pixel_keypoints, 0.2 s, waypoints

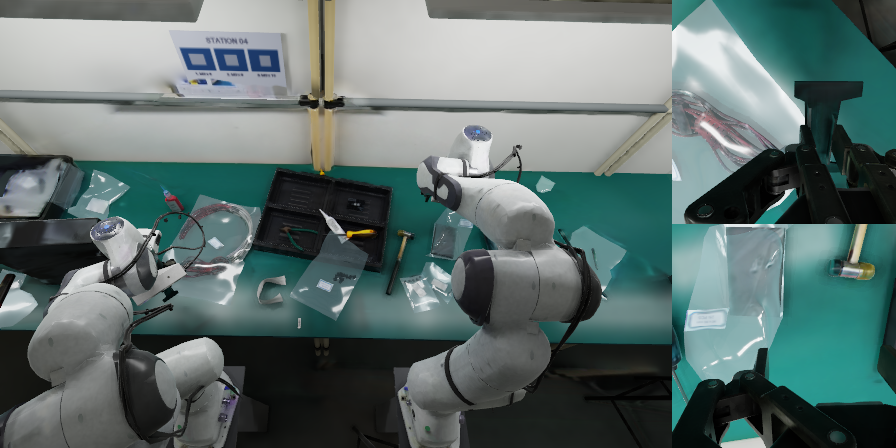R 342 -72 1189, 0 44 90, -98 -17 8, 83. L -513 185 1079, -4 51 86, -76 55 -36, 20. Camera 1189, 2 -50 -87

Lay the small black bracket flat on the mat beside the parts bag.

R631441473634473477605467476 L343552516355579519361573512
